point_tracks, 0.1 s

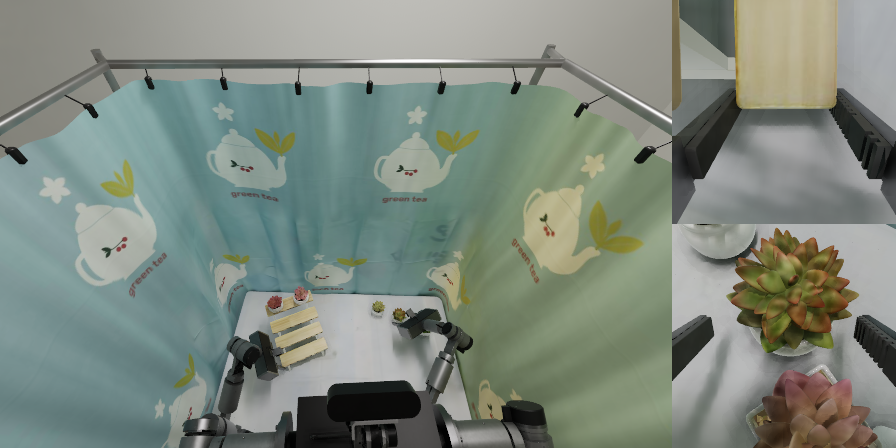R 294 425 1261, -31 19 93, 86 -36 36, 79. L -222 558 1143, 34 55 76, 39 66 -64, 51. Camera 1250, 0 -70 -72
0: (417.2, 322.5, 1.149)
1: (393.0, 324.4, 1.243)
2: (410.1, 313.6, 1.279)
10: (265.6, 355.9, 1.051)
11: (283.6, 370.1, 1.120)
12: (279.0, 353.2, 1.165)

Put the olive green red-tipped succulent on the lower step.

0: (416.1, 322.4, 1.156)
1: (392.0, 324.1, 1.250)
2: (409.3, 313.4, 1.286)
10: (265.6, 355.9, 1.051)
11: (283.2, 368.9, 1.123)
12: (279.3, 354.4, 1.162)
